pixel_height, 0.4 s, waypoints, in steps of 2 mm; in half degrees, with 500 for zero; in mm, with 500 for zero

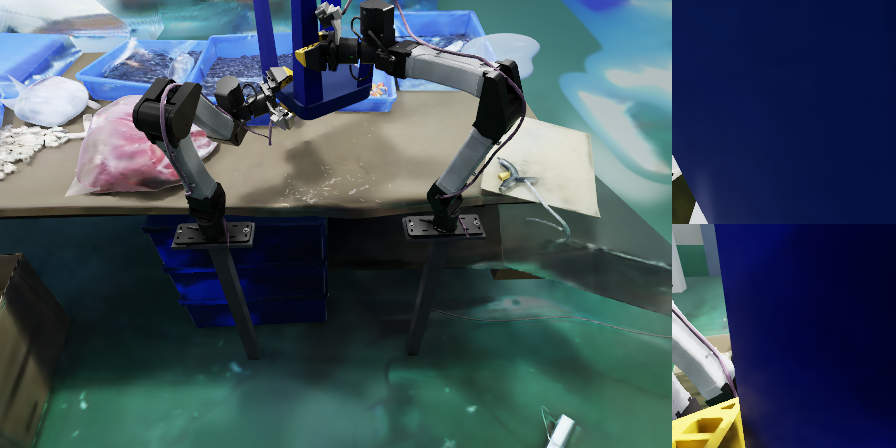R -85 411 961, -99 5 15, 15 -3 99, 36. L -119 553 1040, 90 -16 41, 4 96 28, 94. Camera 1520, -1 72 69, 100 1 0

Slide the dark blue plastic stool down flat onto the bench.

R303051557508494500464 L296101468479502499500
